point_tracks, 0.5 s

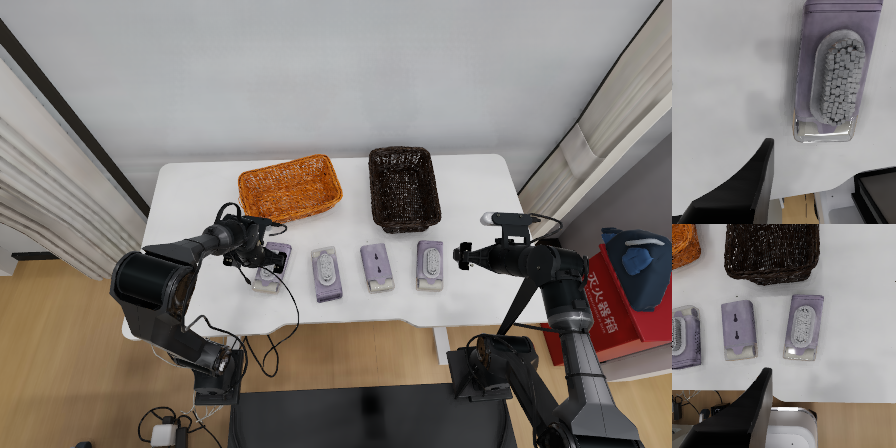R 311 67 802, -15 1 99, 99 6 15, 100. L -198 108 963, 1 43 90, 99 13 -8, 100. Camera 1014, 1 -50 -87
0: (515.3, 259.9, 0.684)
1: (454.2, 253.7, 0.793)
2: (505.7, 256.2, 0.811)
10: (249.4, 248.8, 0.854)
11: (282.3, 268.9, 0.958)
12: (237.3, 262.5, 0.968)

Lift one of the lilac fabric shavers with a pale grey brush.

0: (515.2, 259.9, 0.684)
1: (454.2, 253.8, 0.793)
2: (505.7, 256.1, 0.811)
10: (255.3, 245.5, 0.874)
11: (286.4, 267.0, 0.976)
12: (242.4, 259.6, 0.986)
